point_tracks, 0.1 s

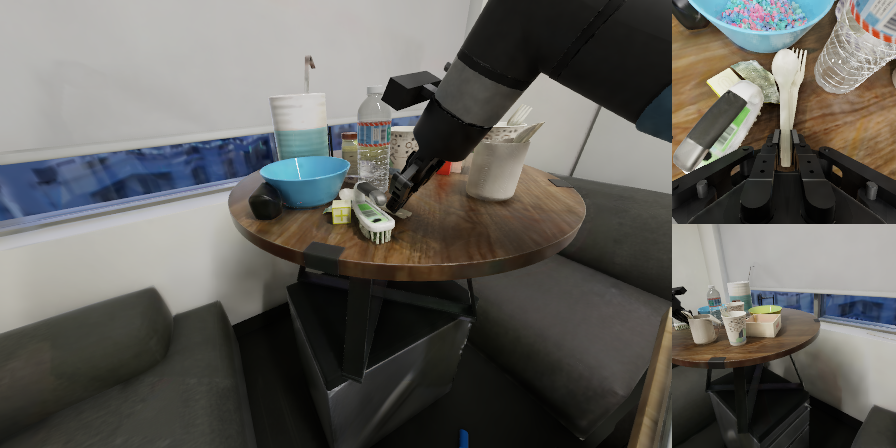R 102 -39 379, -26 58 77, 67 -46 58, 10. Camera 178, -5 -88 -47
0: (444.5, 135.5, 0.287)
1: (393.9, 203.8, 0.371)
2: (403.4, 196.2, 0.388)

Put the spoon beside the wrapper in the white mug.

0: (472.3, 100.9, 0.260)
1: (412.4, 181.6, 0.346)
2: (418.6, 177.0, 0.358)
